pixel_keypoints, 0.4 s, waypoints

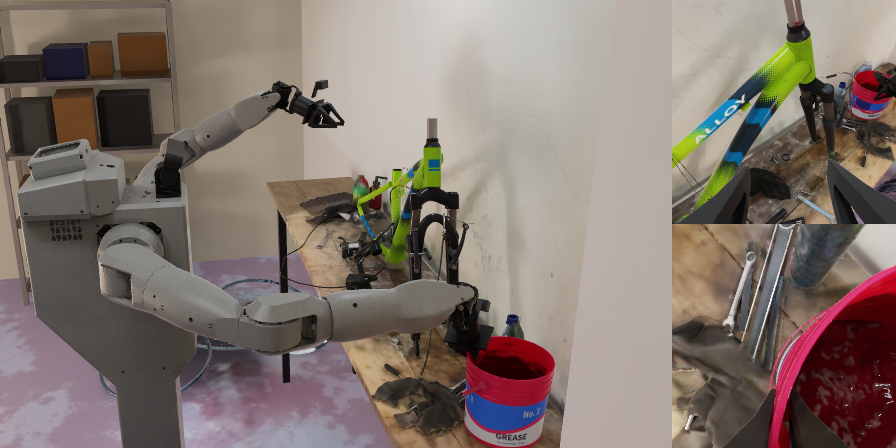R 331 317 1769, 26 70 67, 87 13 -48, 8. L 4 -305 2228, 85 46 -26, -42 31 -85, 50. Base. Camera 1067, 0 -94 -34

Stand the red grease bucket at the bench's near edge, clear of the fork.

R627627495631671494638674496 L468325499496355498507347502 B500500500
